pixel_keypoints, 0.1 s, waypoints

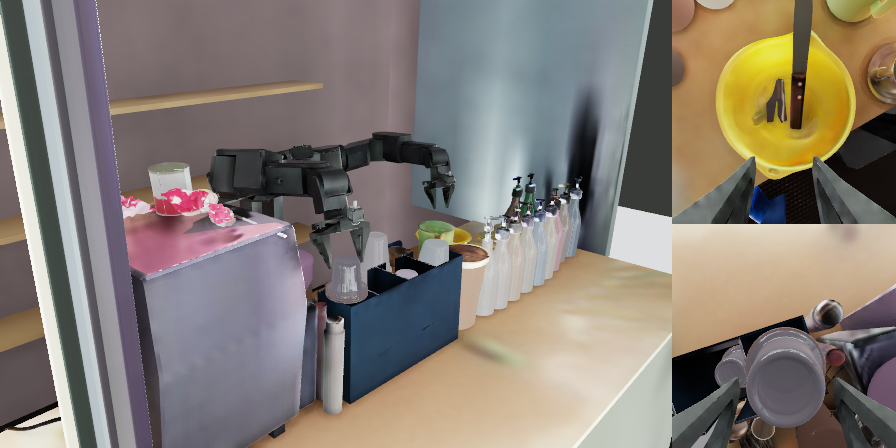R 20 78 1274, 19 98 -4, -90 16 -41, 72. L 372 -67 2104, 8 100 4, -97 9 -23, 44. Base. Camera 829, 0 -94 -34

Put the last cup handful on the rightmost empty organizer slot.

R492446510523520511482532509 L601422500594474499613471501 B500500500
